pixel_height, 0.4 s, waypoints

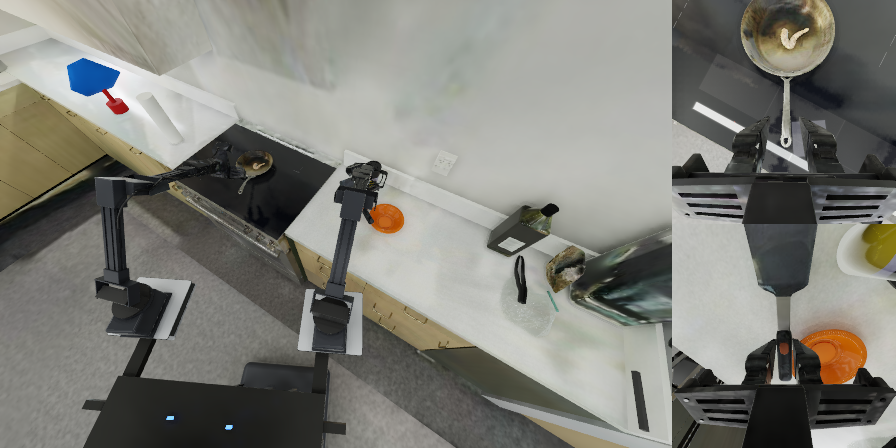R 121 848 611, 0 100 -1, 91 1 42, 24. L -479 816 745, 3 86 51, 100 0 -6, 44. Camera 938, 0 86 51, 100 0 0

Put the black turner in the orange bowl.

R380210090500468500476 L238178122500500500501
